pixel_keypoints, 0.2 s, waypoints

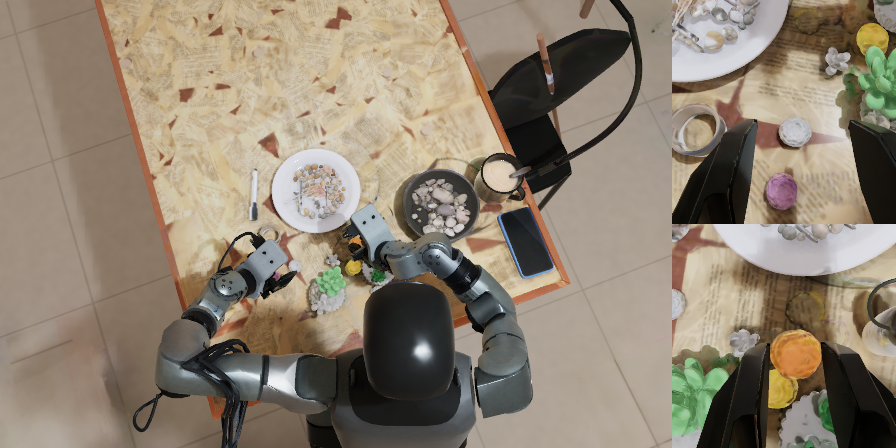R 42 38 1273, -45 -16 88, 81 -48 33, 24. L -96 75 1245, 58 -25 77, 61 76 -22, 45. Camera 1311, 0 -26 -97

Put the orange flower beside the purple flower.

R573538494522531482529524480 L408587504471577487452530488
